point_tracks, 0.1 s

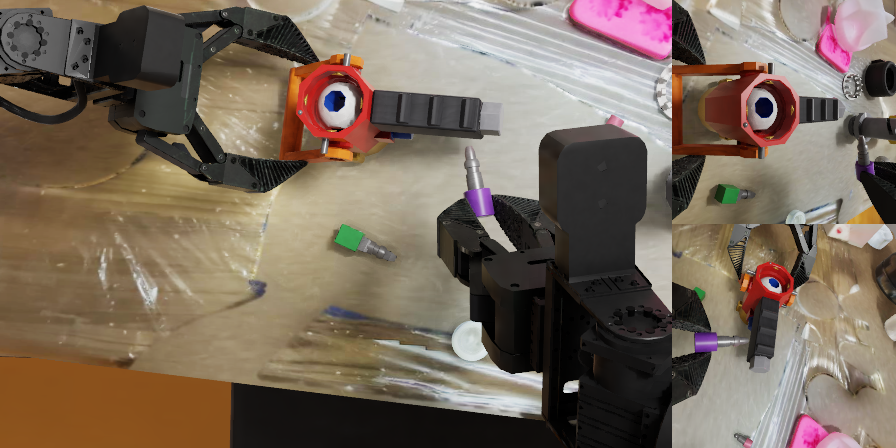R 101 -8 791, -19 -40 90, 98 -12 15, 18. L -15 -87 915, 85 14 51, -12 99 -6, 78. Camera 901, -25 -8 -96
0: (541.7, 290.8, 0.683)
1: (455.5, 215.3, 0.788)
2: (507.5, 208.8, 0.794)
10: (180.5, 86.4, 0.854)
11: (309.7, 175.8, 0.912)
12: (324.7, 56.6, 0.918)

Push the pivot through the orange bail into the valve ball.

0: (486.6, 317.6, 0.699)
1: (422.4, 233.8, 0.804)
2: (449.5, 233.1, 0.808)
10: (180.2, 86.5, 0.854)
11: (312.7, 150.5, 0.914)
12: (321.3, 81.5, 0.917)
